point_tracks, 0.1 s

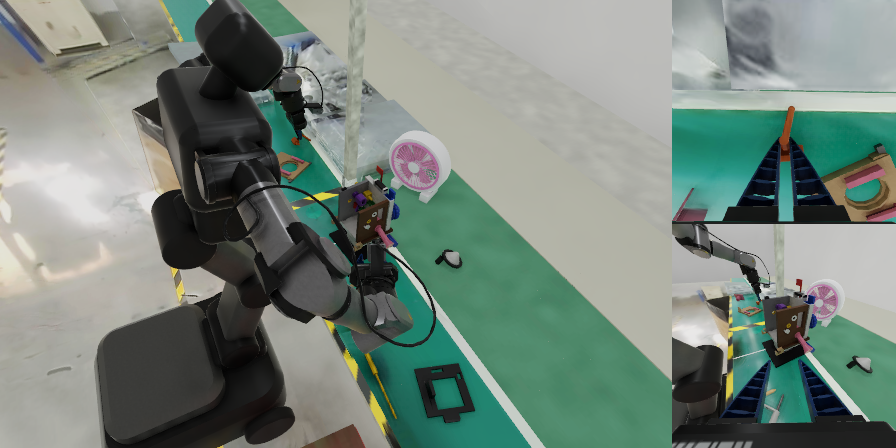R 91 90 1136, -4 -46 89, 100 -4 2, 40. L -155 -368 1791, 12 60 79, 47 67 -58, 11. Camera 1081, 1 -69 -73
0: (375.6, 284.1, 1.029)
1: (359.0, 258.3, 1.135)
2: (381.3, 257.4, 1.137)
10: (293.5, 113.5, 1.696)
11: (300.7, 138.5, 1.782)
12: (297.7, 134.6, 1.800)

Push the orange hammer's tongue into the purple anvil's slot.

0: (375.6, 284.2, 1.030)
1: (358.9, 258.3, 1.135)
2: (381.4, 257.4, 1.137)
10: (293.4, 113.5, 1.697)
11: (300.1, 137.9, 1.786)
12: (298.1, 135.3, 1.797)
